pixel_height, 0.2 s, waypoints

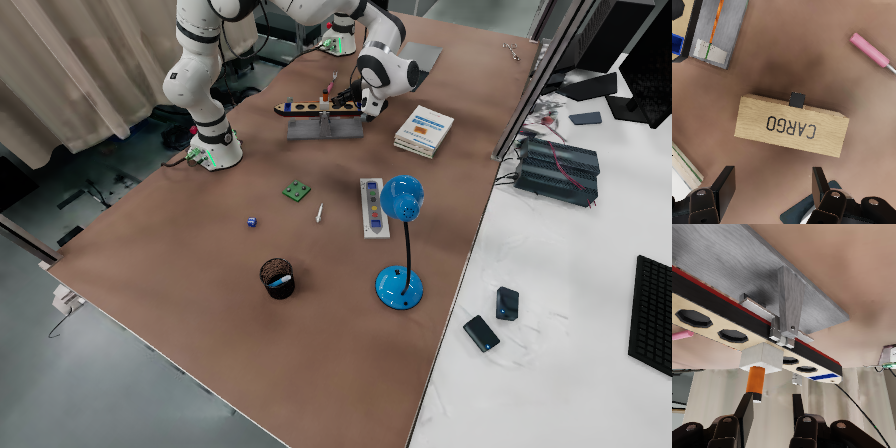R 2 638 1043, -61 55 57, -64 8 -76, 35. L 158 567 1346, 0 100 0, -38 0 93, 64. Camera 849, -1 81 59, 100 1 0

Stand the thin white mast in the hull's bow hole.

R338107221516485472499 L375040281500500500499
